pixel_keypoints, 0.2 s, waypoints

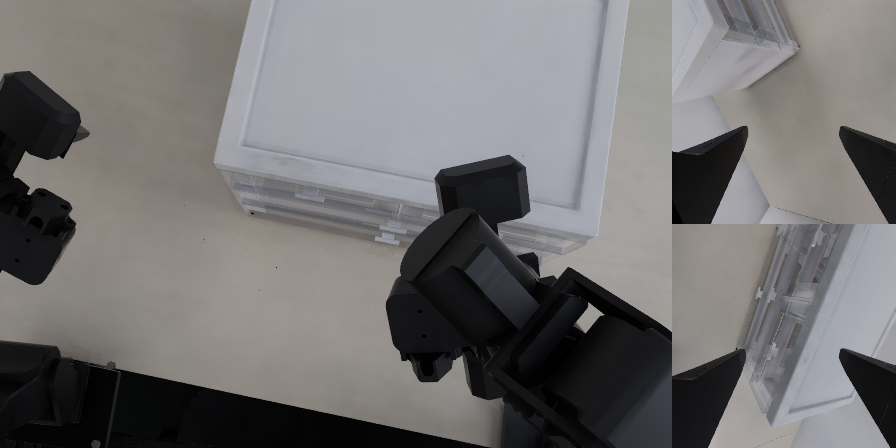R 114 19 617, -8 -35 93, -20 -91 -36, 86. L -248 -45 644, 29 -23 93, -56 74 36, 86. Camera 869, 0 -19 -98

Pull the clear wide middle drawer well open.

R628652530628633521572487535 L127499507184513506262419510
